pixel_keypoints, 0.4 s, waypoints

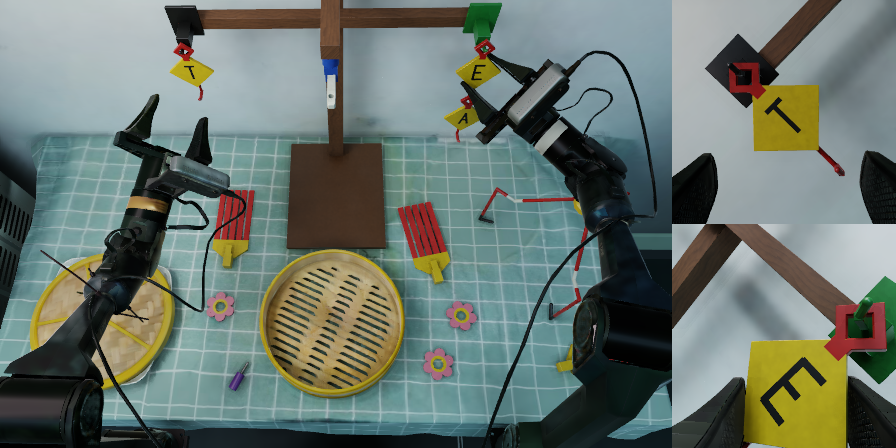R 219 -225 755, -65 -72 24, 59 -68 -43, 47. L -236 -163 749, 21 -96 20, 71 29 64, 72. Camera 949, -1 -41 -91

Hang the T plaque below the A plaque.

R704357500631299497657255503 L333385517381298518324253515
